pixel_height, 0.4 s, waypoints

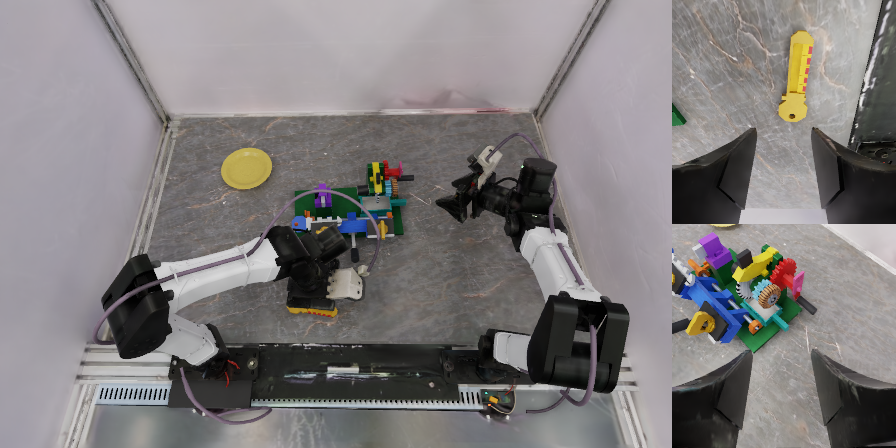R 229 774 502, -72 30 62, 65 1 76, 60. L -94 876 307, 19 98 1, -12 4 -99, 53. Camera 962, -3 88 48, 100 3 0

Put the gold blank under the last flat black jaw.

R449192189500500500499 L308299068495506492501
